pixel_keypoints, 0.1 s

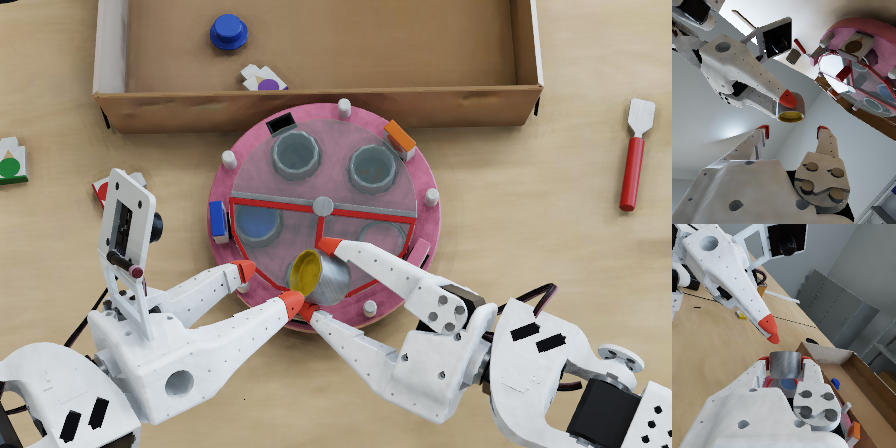R -4 32 627, -88 -38 29, 37 -93 -9, 28. L -37 37 607, 84 -37 40, -52 -33 79, 41. Camera 700, 1 -42 -91

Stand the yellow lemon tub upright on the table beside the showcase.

R701718500483626499508533501 L251745509430571514493641510
